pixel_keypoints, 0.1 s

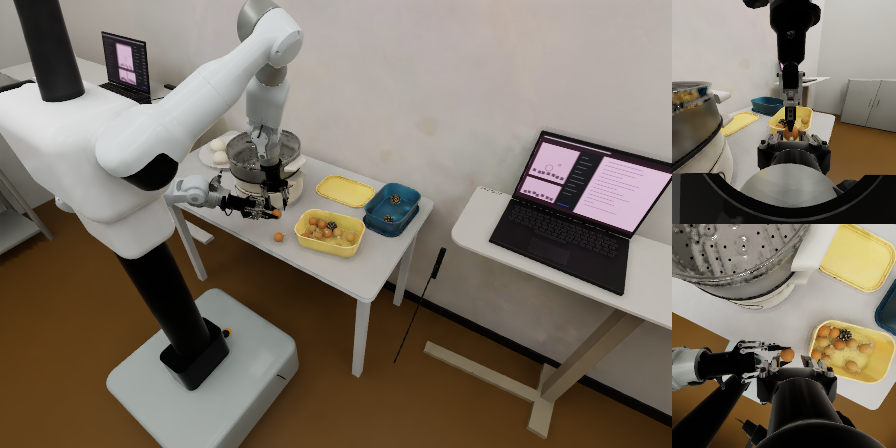R -207 -56 1209, 0 74 67, 100 6 -6, 51. L -215 -37 1226, 95 25 17, -5 68 -73, 36. Camera 913, 0 -74 -68

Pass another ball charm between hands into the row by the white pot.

R448436501440475504462479499 L407477514438497515440485508
